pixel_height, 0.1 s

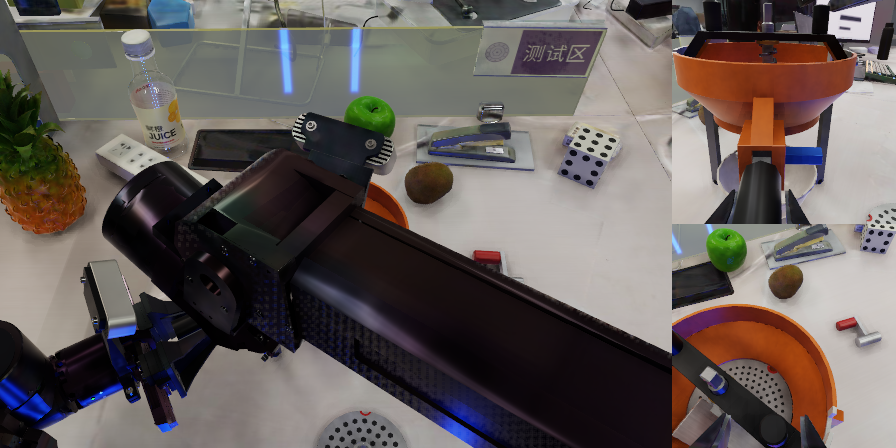R 7 378 308, 33 59 74, 91 2 -42, 33. L -115 477 291, 88 -4 48, 48 1 -88, 20. Camera 604, 0 76 65, 100 0 0

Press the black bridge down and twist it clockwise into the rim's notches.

R337233249497496495502 L218315126500500500480
